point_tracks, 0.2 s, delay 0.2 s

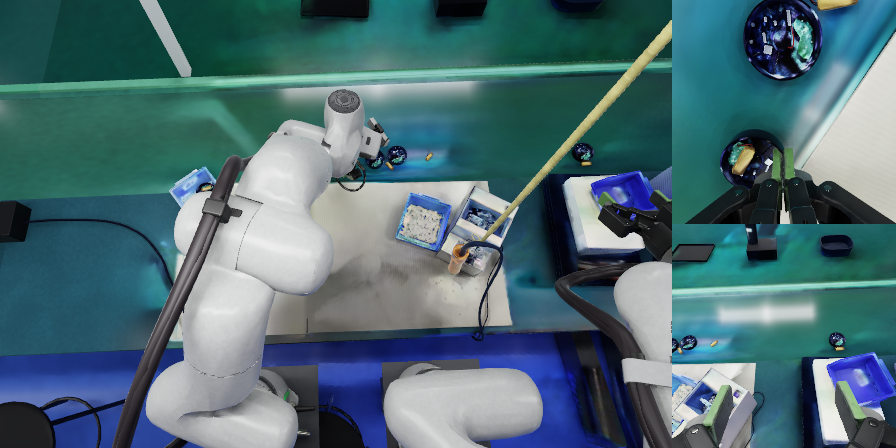R 539 -53 785, -3 -60 80, 100 -4 1, 91. L 26 -148 1203, 3 31 95, 53 80 -28, 5. Camera 1114, -2 -33 -95
0: (669.7, 235.8, 0.689)
1: (597.4, 196.4, 0.784)
2: (656.7, 194.1, 0.785)
10: (344.9, 151.8, 1.089)
11: (347.5, 175.2, 1.200)
12: (342.8, 168.4, 1.207)

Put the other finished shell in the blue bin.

10: (322.4, 150.8, 1.043)
11: (326.9, 174.9, 1.153)
12: (322.1, 169.9, 1.159)
